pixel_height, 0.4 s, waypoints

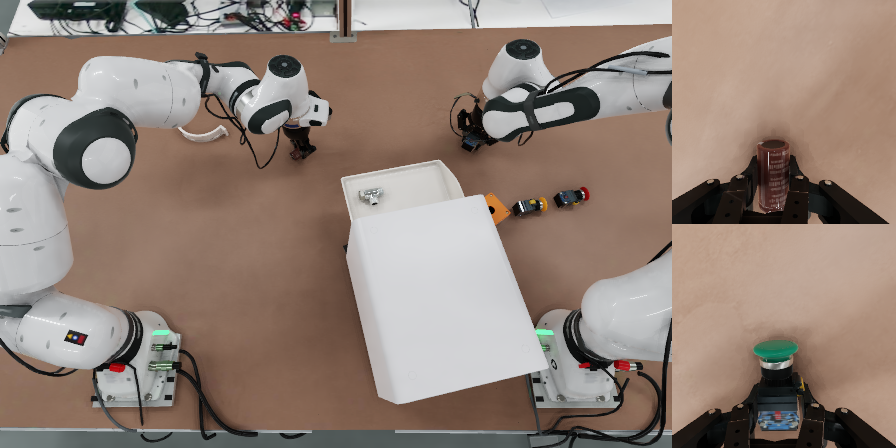R 375 1018 635, 0 100 -1, 81 0 -59, 42. L -128 1020 612, 0 100 0, 64 0 -77, 31. Camera 1035, -2 94 35, 100 2 0

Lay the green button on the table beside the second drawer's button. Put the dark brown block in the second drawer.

R481132067501501500460 L300142065500500501469
